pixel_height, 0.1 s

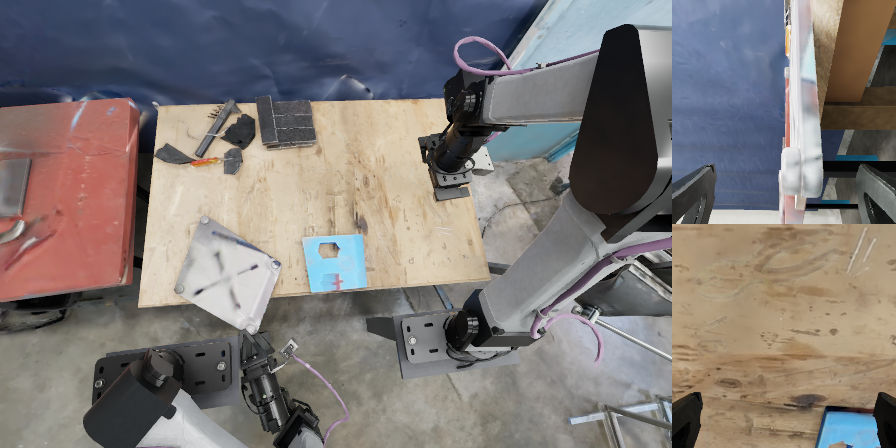R 247 588 281, 3 100 0, 17 -1 -98, 90. L -154 733 -43, -38 -1 93, 0 100 1, 72. Camera 750, 6 96 29, 100 -6 0

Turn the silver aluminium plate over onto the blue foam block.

R433179162500500500500 L244320010499499500485
